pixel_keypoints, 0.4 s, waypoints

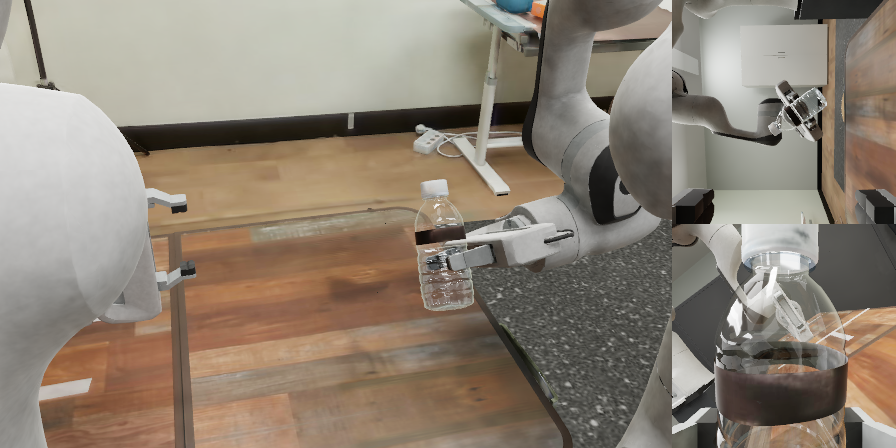R 135 47 855, -95 25 -20, -19 6 98, 60. L -180 16 816, 97 -13 20, 0 85 53, 78. Camera 636, 0 -85 -52

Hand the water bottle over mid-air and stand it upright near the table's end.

R721562506645616522622581509 L236530485349564483339457484
